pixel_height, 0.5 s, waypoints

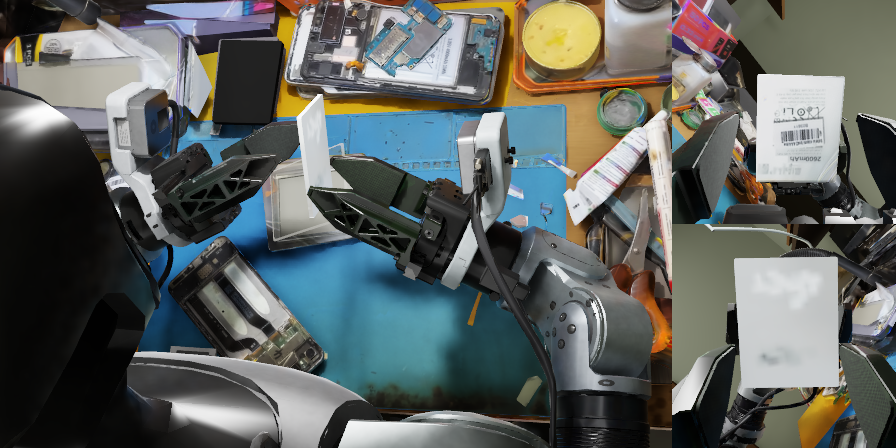R -156 583 219, -85 -30 43, 3 79 62, 56. L -189 567 242, 93 -28 25, -6 -77 -63, 68. Camera 729, -24 92 30, 97 26 0

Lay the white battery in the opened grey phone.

R334183145500500500489 L304150161503498502499
